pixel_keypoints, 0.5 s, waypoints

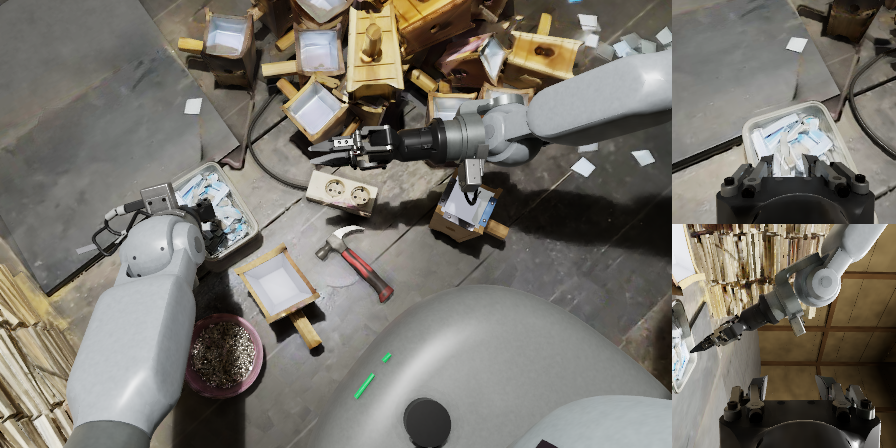R -28 -104 757, -99 11 -5, 2 -21 -98, 54. L -263 -36 941, -13 -25 96, 96 -28 6, 31. Camera 1012, 0 -23 -97

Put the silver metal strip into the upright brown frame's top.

R560385500482410503481383497 L354489549374463543352474543
